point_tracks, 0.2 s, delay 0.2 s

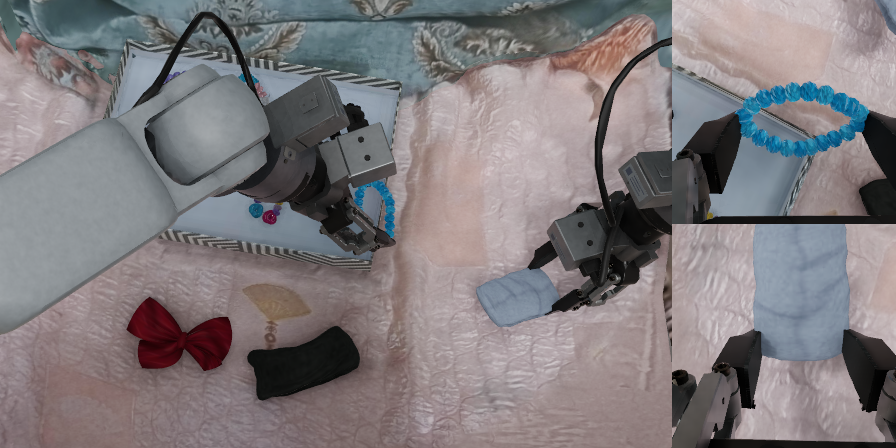R 221 71 1076, -50 50 70, -33 -86 38, 48. L 44 -12 1043, 52 22 83, 30 86 -42, 73. Camera 1062, 0 -38 -92
0: (619.5, 235.0, 0.991)
1: (554.4, 318.8, 1.063)
2: (528.6, 262.6, 1.089)
10: (317.0, 182.6, 0.944)
11: (392.9, 251.2, 1.024)
12: (364.4, 174.9, 1.063)

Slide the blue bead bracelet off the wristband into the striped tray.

0: (605.0, 233.8, 0.990)
1: (544.7, 298.6, 1.079)
2: (535.1, 277.8, 1.089)
10: (293.5, 140.2, 0.962)
11: (350.9, 198.6, 1.057)
12: (335.9, 156.5, 1.078)
